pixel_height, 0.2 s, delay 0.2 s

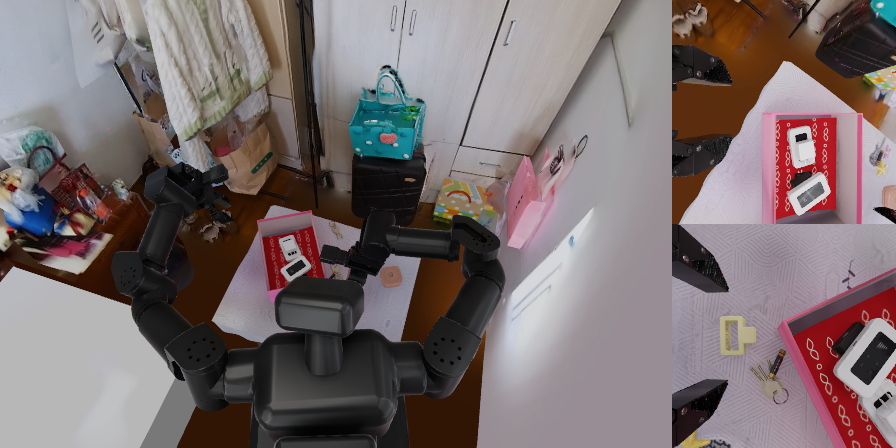R 46 1251 546, -20 98 4, 23 0 97, 68. L -352 1134 759, 41 90 10, 22 0 -97, 25. Camera 1304, 0 84 54, 100 -1 0

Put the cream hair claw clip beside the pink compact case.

R347288039500499499500 L229213170500500500501
